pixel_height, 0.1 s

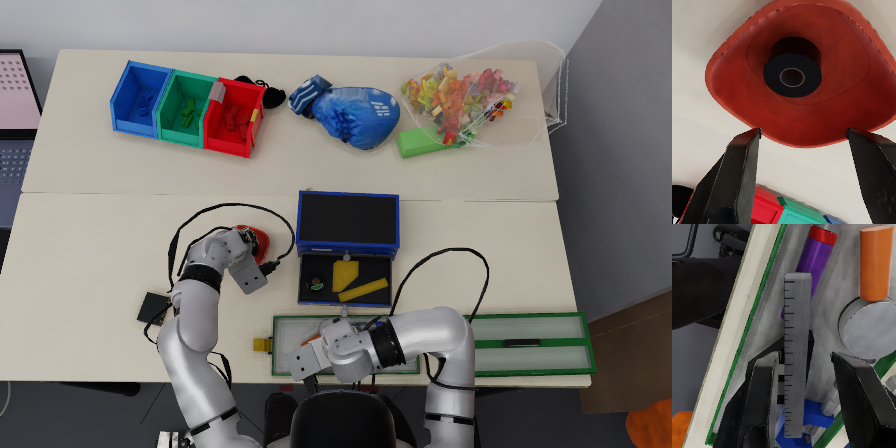R 21 950 127, -1 100 2, -39 -2 92, 26. L -174 954 341, -3 92 39, -88 16 -45, 42. Camera 1018, 2 93 37, 100 -2 0

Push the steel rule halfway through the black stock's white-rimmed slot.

R339355068499500500499 L242242076499500498499
